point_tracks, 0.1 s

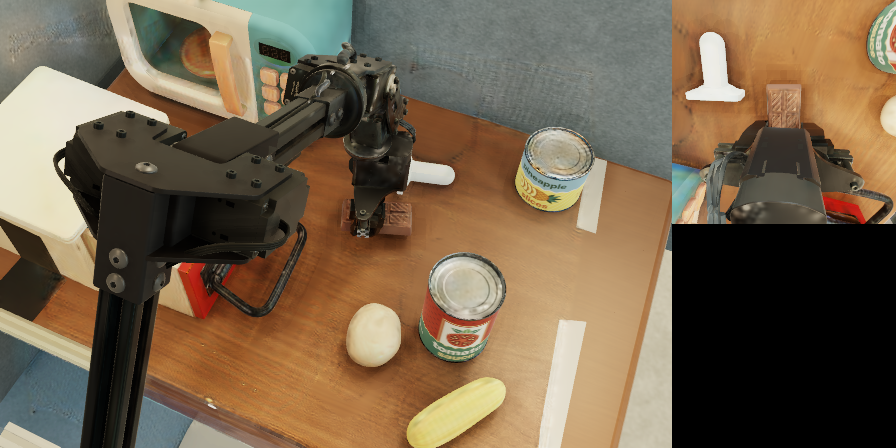R 26 -13 690, 0 56 83, -7 82 -56, 30. Camera 593, 0 -56 -83
0: (368.7, 122.8, 0.591)
1: (365.1, 188.7, 0.704)
2: (362.7, 232.5, 0.676)

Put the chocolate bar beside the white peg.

0: (365.1, 134.1, 0.601)
1: (363.4, 207.9, 0.707)
2: (362.5, 225.5, 0.696)
